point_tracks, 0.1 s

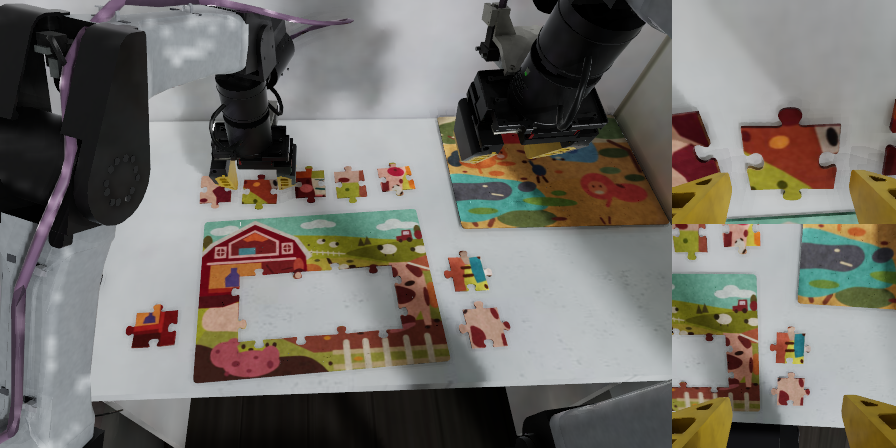R 174 -77 488, -5 39 92, 99 -9 9, 56. L -115 -62 697, -3 57 82, 100 0 3, 61. Camera 571, 2 -56 -83
0: (560.3, 70.0, 0.378)
1: (468.7, 152.7, 0.485)
2: (539.4, 146.8, 0.492)
10: (247.4, 120.5, 0.598)
11: (285.3, 181.8, 0.698)
12: (229.9, 181.6, 0.695)

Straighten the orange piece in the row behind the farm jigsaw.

0: (560.3, 70.0, 0.378)
1: (468.6, 152.6, 0.485)
2: (539.3, 146.7, 0.492)
10: (249.0, 126.0, 0.608)
11: (286.2, 185.8, 0.708)
12: (231.1, 185.7, 0.705)
